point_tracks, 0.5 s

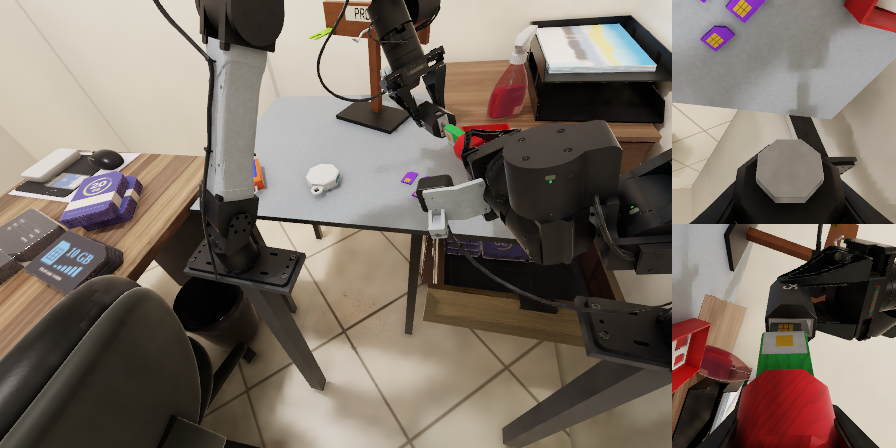R 196 -104 424, -6 -64 77, -46 -66 -59, 40. L 163 -195 536, 47 84 28, 88 -45 -12, 40. Camera 438, -14 -67 -73
0: (521.2, 199.2, 0.332)
1: (479.8, 166.2, 0.442)
2: (471.7, 131.7, 0.407)
10: (400.9, 45.7, 0.502)
11: (444.1, 105.5, 0.532)
12: (413.0, 122.2, 0.539)

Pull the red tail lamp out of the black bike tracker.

0: (534.0, 206.3, 0.316)
1: (488.8, 167.8, 0.423)
2: (482.9, 135.6, 0.392)
10: (401.0, 45.6, 0.502)
11: (434.0, 110.9, 0.534)
12: (423.6, 116.6, 0.536)
